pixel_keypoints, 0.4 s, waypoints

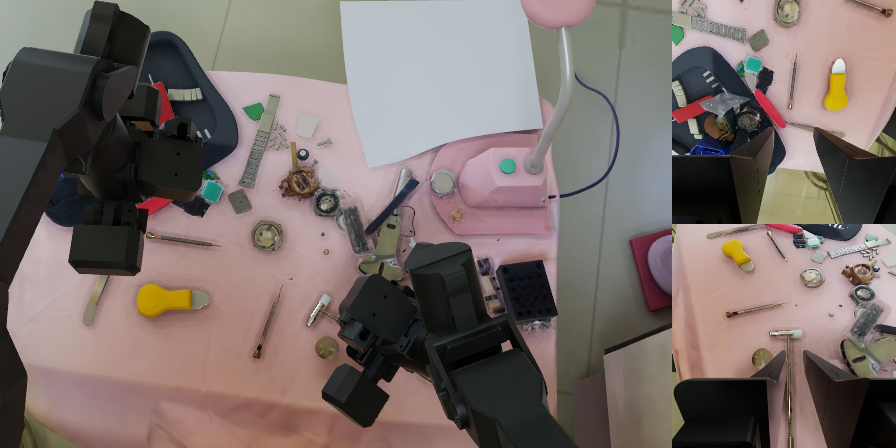R 19 101 886, -56 -11 82, 54 -80 26, 15. L -207 -22 852, 0 32 95, -5 95 -32, 37. Camera 917, 0 -30 -95

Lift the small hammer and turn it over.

R581683530502662526517627524 L269398500296505501302433499
